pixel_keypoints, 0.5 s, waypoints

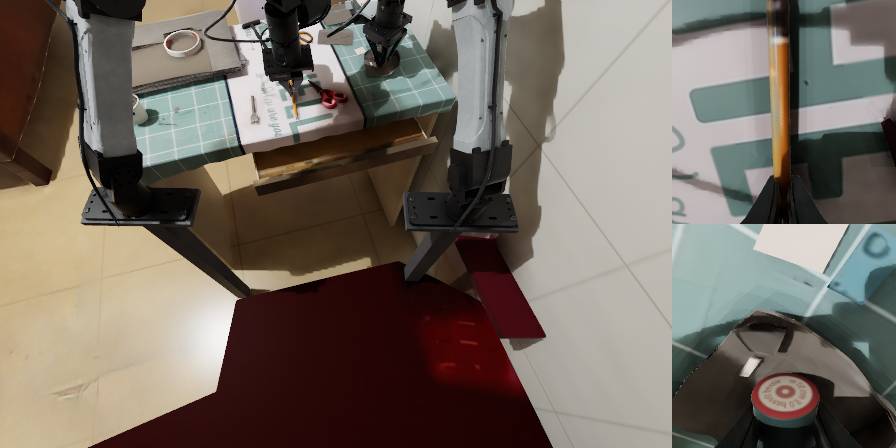R 115 -408 754, 0 43 90, 66 -68 32, 25. L -103 -315 719, -3 35 94, 99 -15 8, 7. Camera 957, 0 -43 -90

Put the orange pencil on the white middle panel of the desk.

R554177502543260504551249499 L449231500459298500451300500
